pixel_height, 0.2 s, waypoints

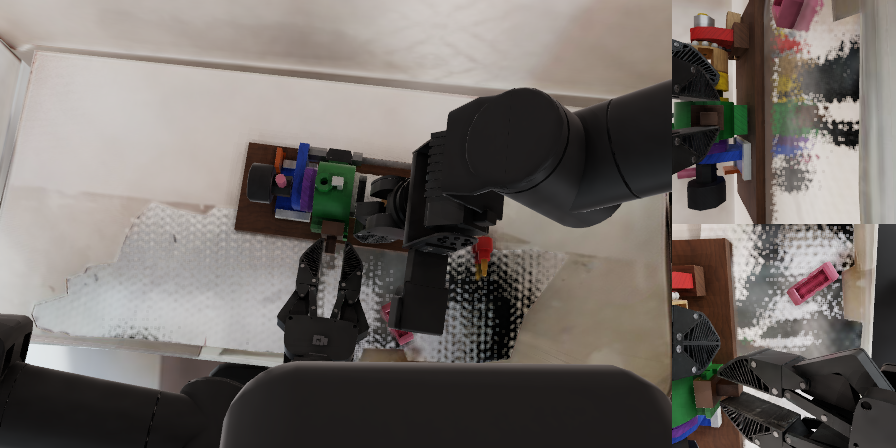R 33 792 159, -26 96 3, -96 -26 13, 0. L -3 787 130, 11 50 86, -99 -1 13, 26. Camera 855, 0 98 21, 100 0 0

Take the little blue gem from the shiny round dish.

R373229073500500500500 L333253071500500500501
